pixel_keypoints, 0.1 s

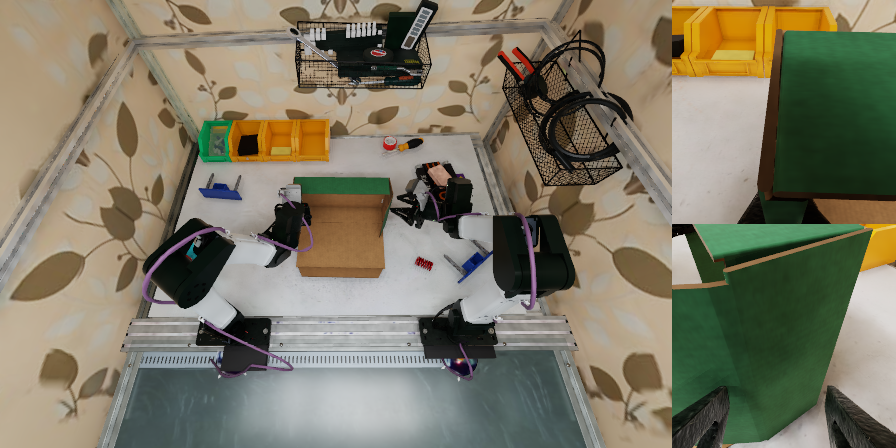R 188 -60 859, -80 -22 56, 49 -77 40, 48. L -124 -76 879, 2 -65 76, 100 0 -3, 8. Camera 840, -4 -48 -87

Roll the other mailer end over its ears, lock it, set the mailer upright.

R595484496551486492562459497 L456501500465464500459464500
